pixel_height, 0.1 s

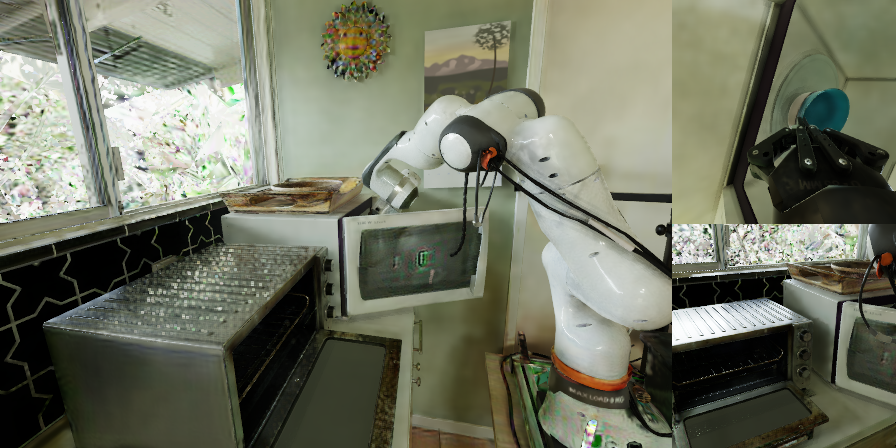R 36 351 1039, -63 77 -4, -77 -64 -4, 3. Camera 476, -1 22 97, 100 4 0

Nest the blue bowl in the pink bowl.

R350254125501504499514
